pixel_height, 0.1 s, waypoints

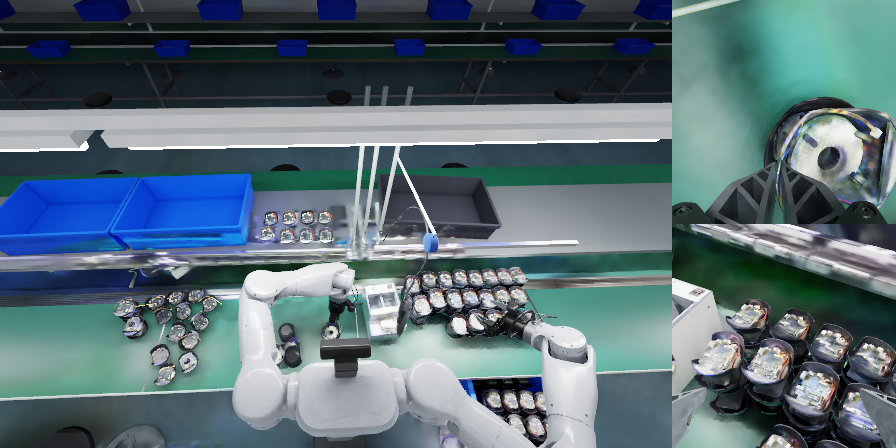R 522 931 390, -41 57 71, 85 -4 53, 82. L 1 1166 429, -8 95 -29, -26 -30 -92, 2. Camera 1226, 1 77 63, 100 -1 0

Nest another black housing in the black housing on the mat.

L333321060501500500516
